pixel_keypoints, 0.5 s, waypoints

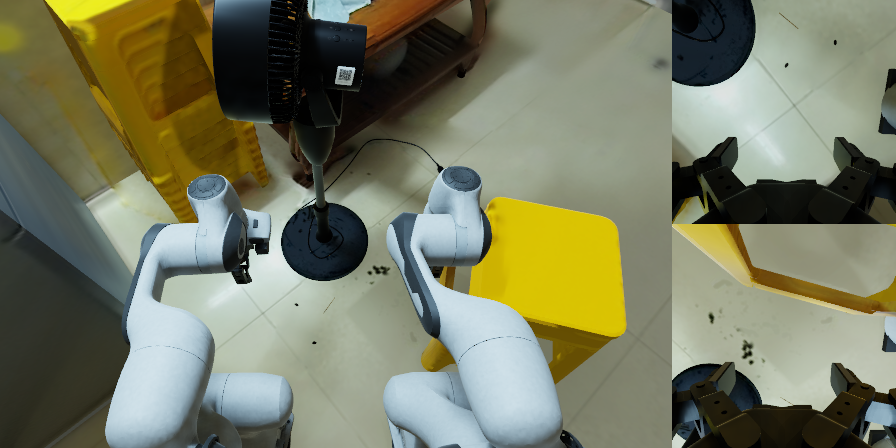R 228 82 1021, 1 50 86, -1 86 -50, 85. L -218 98 1029, 5 51 86, 4 86 -51, 85. Camera 1243, -2 -50 -86

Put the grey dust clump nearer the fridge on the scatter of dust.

R584526532576545515577571543
